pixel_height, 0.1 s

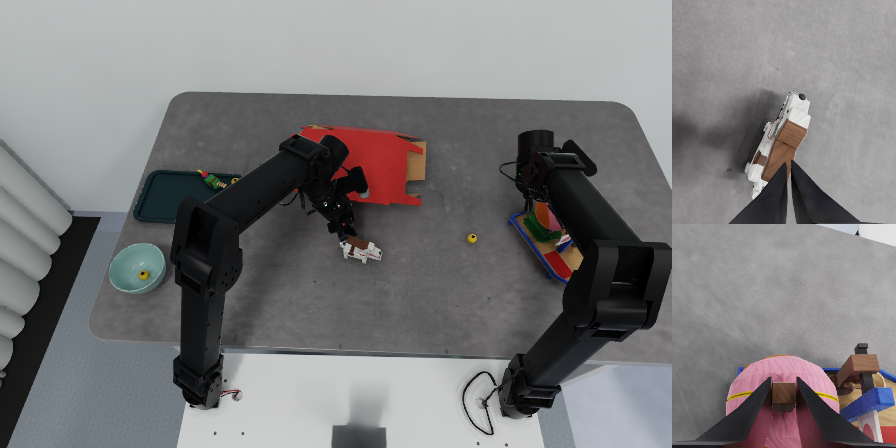R 484 712 512, 72 64 27, 36 0 -93, 13. L 29 763 455, 48 87 -15, 16 -25 -96, 0. Camera 872, -1 85 53, 100 1 0

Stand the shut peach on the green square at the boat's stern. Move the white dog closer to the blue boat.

R564198153501499500487 L352232108500500500500
